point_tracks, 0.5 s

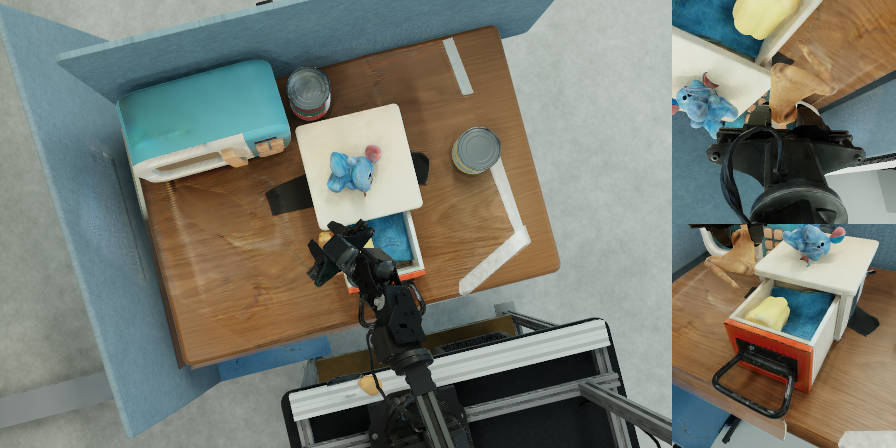R -12 21 918, -49 -35 80, -64 77 -6, 23. Camera 1071, 0 -5 -100
0: (375.8, 277.6, 0.821)
1: (337.6, 227.7, 0.919)
2: (316.7, 252.9, 0.917)

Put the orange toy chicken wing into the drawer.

0: (448.7, 279.1, 0.846)
1: (385.3, 230.7, 0.924)
2: (378.5, 244.2, 0.927)
